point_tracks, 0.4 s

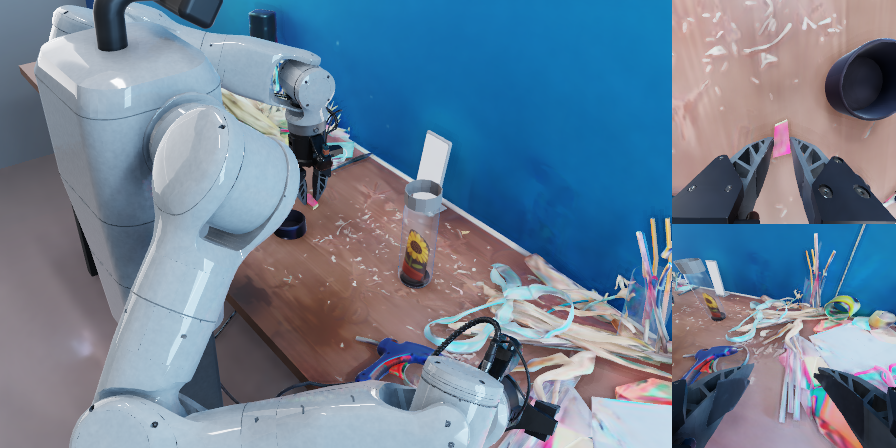R 213 216 927, 43 11 89, 83 33 -44, 79. L -54 -54 1513, 1 82 57, -87 29 -40, 19. Camera 827, 0 -82 -57
0: (482.0, 407.6, 0.819)
1: (470.7, 379.9, 0.949)
2: (544.7, 414.3, 0.905)
10: (307.7, 145.4, 1.445)
11: (301.1, 200.1, 1.505)
12: (318.0, 194.8, 1.521)

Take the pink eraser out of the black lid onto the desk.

10: (307.7, 145.4, 1.445)
11: (301.7, 199.9, 1.506)
12: (317.4, 195.1, 1.520)
